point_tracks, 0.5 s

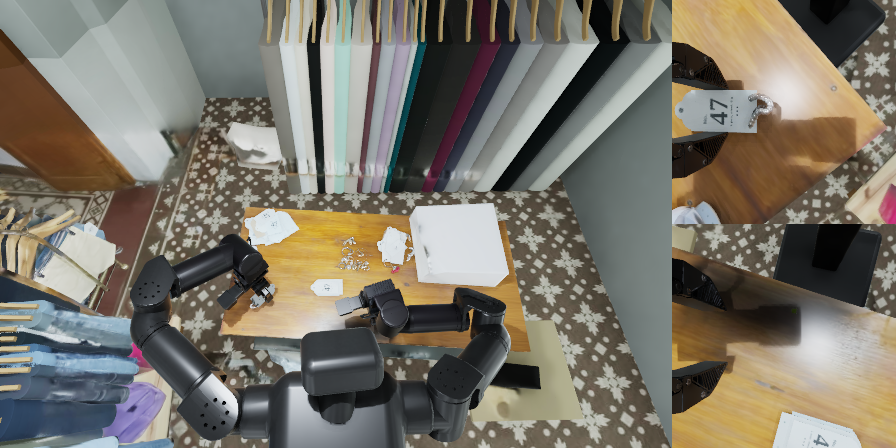R 123 315 1222, 0 46 89, -28 -85 45, 55. L -269 258 1264, -1 46 89, -72 -61 32, 47. Camera 1285, 1 -46 -89
0: (373.5, 303.3, 1.115)
1: (373.7, 322.2, 1.205)
2: (366.9, 301.9, 1.239)
10: (256.9, 283.6, 1.157)
11: (257.5, 287.6, 1.274)
12: (269.3, 299.8, 1.253)

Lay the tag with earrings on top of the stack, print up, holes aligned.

0: (373.5, 303.3, 1.115)
1: (373.7, 322.3, 1.205)
2: (366.9, 301.8, 1.238)
10: (264.3, 282.4, 1.159)
11: (263.1, 288.5, 1.272)
12: (277.1, 296.2, 1.260)
